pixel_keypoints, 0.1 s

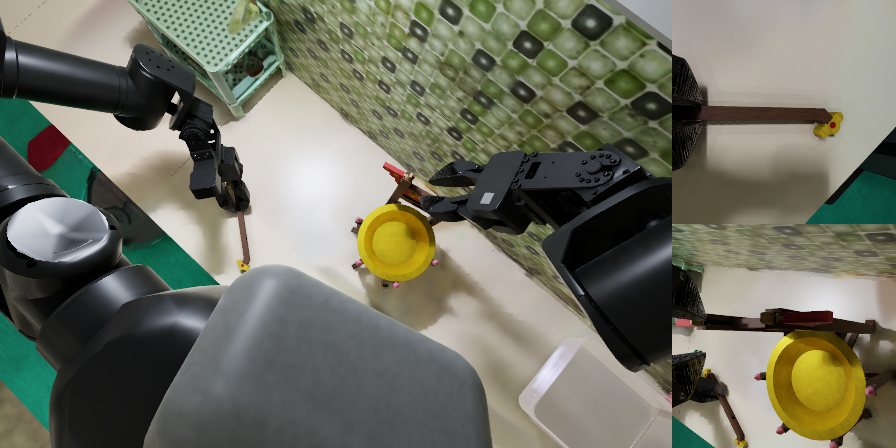R 143 -50 537, -41 -10 91, -49 86 -12, 25. L -232 -37 850, 9 62 78, -98 18 -3, 12. Camera 851, 0 -15 -99

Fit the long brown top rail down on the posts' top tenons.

R656470422598441440585489445 L386418474399477476408473476
